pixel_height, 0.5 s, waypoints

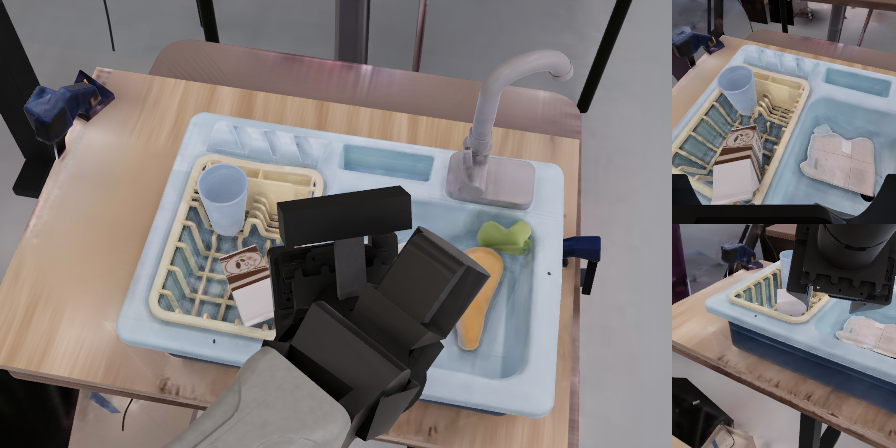R -11 668 312, -23 62 75, 97 10 22, 50. Camera 786, 0 85 52, 100 0 0

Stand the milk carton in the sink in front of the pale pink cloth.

R272337126542483498506
